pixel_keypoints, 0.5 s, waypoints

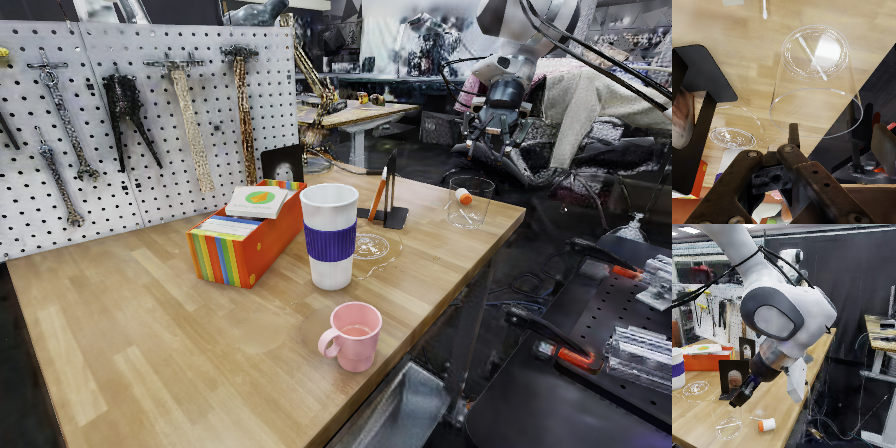R 327 -146 713, -33 94 -6, 86 27 -44, 58. Camera 346, -2 -89 -46

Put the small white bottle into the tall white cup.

R627360661611427645644428685
